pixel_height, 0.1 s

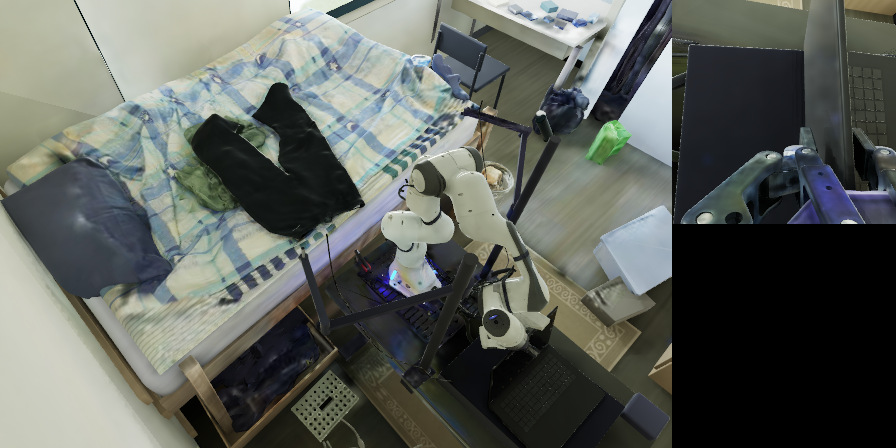R 591 1379 517, 53 84 14, 60 -26 -76, 32. Camera 1568, -1 81 59, 100 1 0

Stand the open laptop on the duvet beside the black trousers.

R524345184500500500500
